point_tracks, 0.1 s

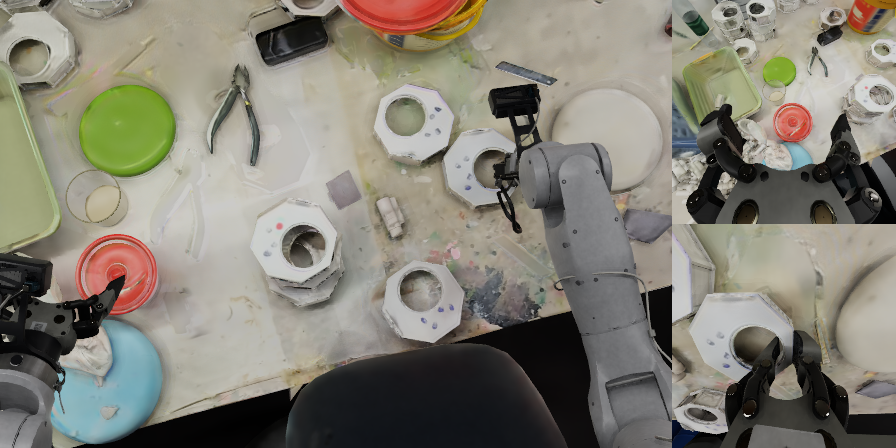R 277 -91 1295, -5 -13 99, 99 -15 3, 17. L -331 56 1042, 10 -73 68, 99 14 0, 121. Camera 1286, 0 -17 -99
0: (537.4, 170.3, 1.177)
1: (503.2, 167.2, 1.295)
2: (526.8, 163.7, 1.296)
10: (37.3, 348.7, 0.960)
11: (126.1, 276.6, 1.042)
12: (14.3, 261.1, 1.041)

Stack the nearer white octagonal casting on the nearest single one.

0: (543.9, 173.7, 1.146)
1: (512.3, 169.4, 1.264)
2: (525.1, 166.7, 1.265)
